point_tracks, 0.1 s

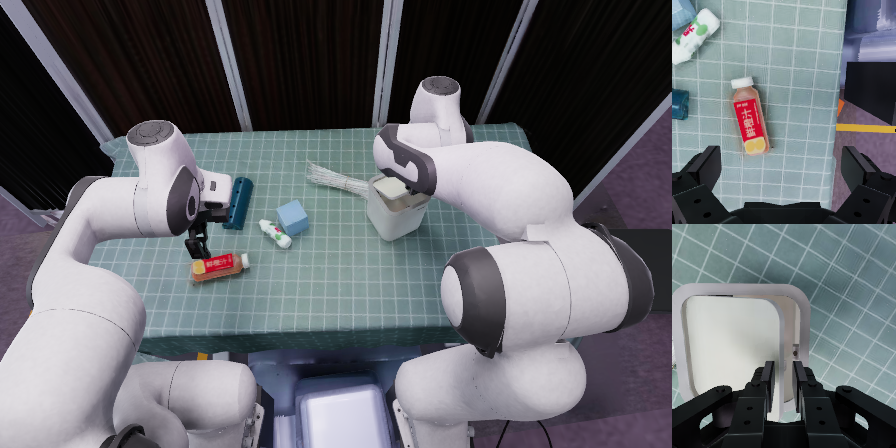R 195 -96 1051, 0 50 87, 46 77 -44, 15. L -281 29 908, 0 52 86, 5 86 -52, 85. Camera 1101, 0 -50 -87
0: (420.7, 156.2, 0.947)
1: (408.6, 181.3, 1.059)
2: (416.1, 191.4, 1.043)
10: (191.8, 207.3, 0.805)
11: (205.4, 258.8, 0.881)
12: (210.7, 217.2, 0.935)

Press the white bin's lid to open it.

0: (431.4, 148.8, 0.888)
1: (412.8, 170.1, 1.009)
2: (430.3, 193.1, 0.975)
